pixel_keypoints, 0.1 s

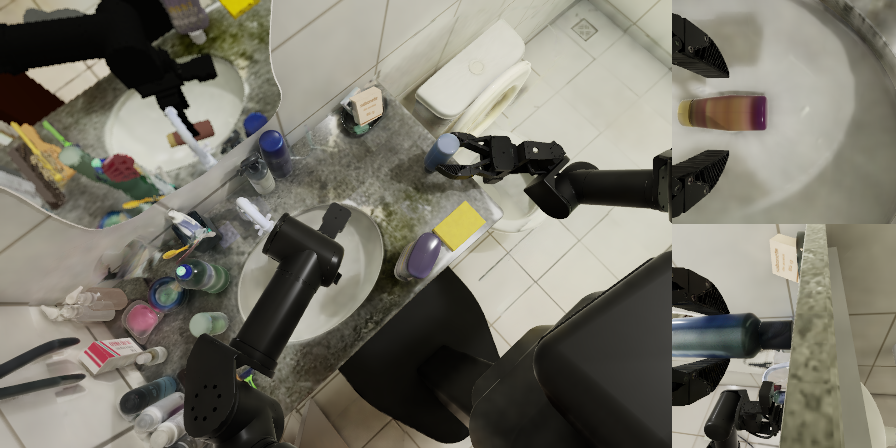R 230 -152 860, -99 -1 -13, 2 98 -21, 47. L -52 109 967, -1 20 98, 87 48 -9, 80. Camera 912, 0 -20 -98

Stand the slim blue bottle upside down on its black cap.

R652402510601392504602407515 L477558500498581500461550500
